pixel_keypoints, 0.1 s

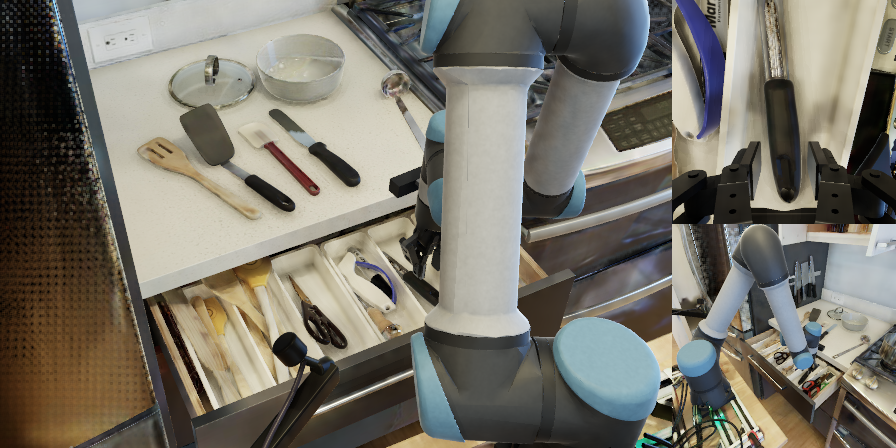R 161 70 1474, -5 75 66, 82 -34 45, 32. Camera 982, 0 -73 -69

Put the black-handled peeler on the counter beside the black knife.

R600495506579581506604562507
